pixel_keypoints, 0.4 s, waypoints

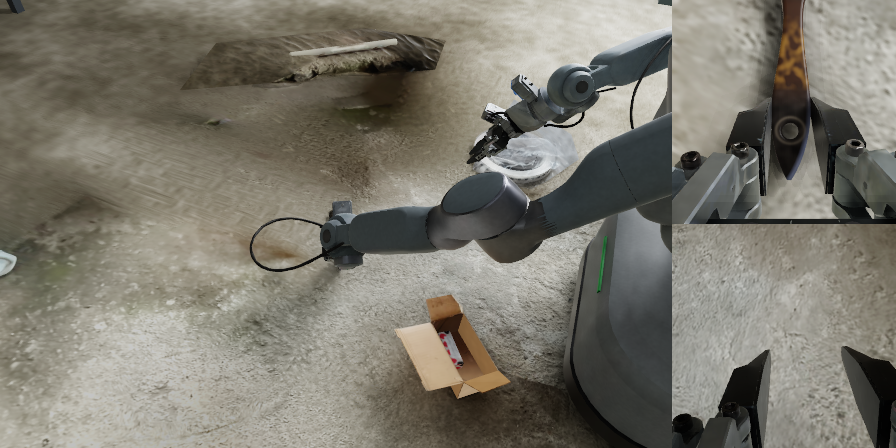R 355 -177 1294, -54 43 73, 34 -68 65, 40. L 10 85 1268, -4 20 98, 100 -6 5, 21. Camera 993, 0 -70 -72

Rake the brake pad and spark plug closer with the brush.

R670361500633411498636389502 L514540499520551497512550500
